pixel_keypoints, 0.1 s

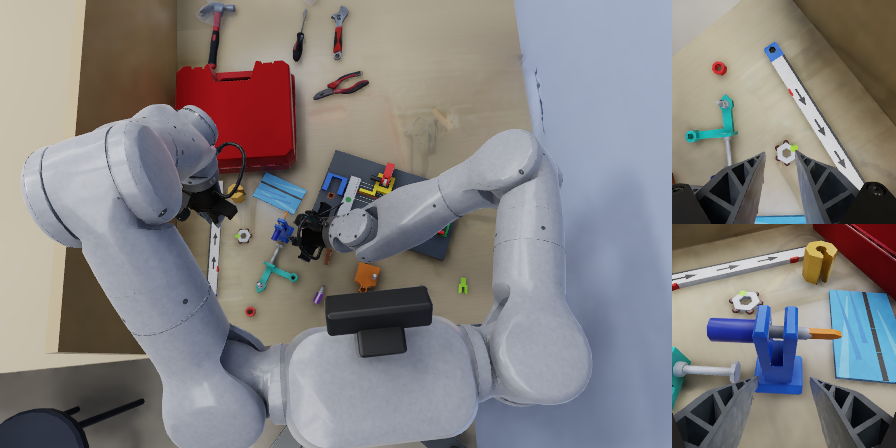R -104 15 1050, -66 -5 75, 36 -89 26, 35. L -257 -8 922, -2 55 84, -86 -44 26, 21. Camera 1057, 0 -30 -95

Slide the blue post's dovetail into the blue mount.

R487518500450529498461495501 L367443500372488501389502499
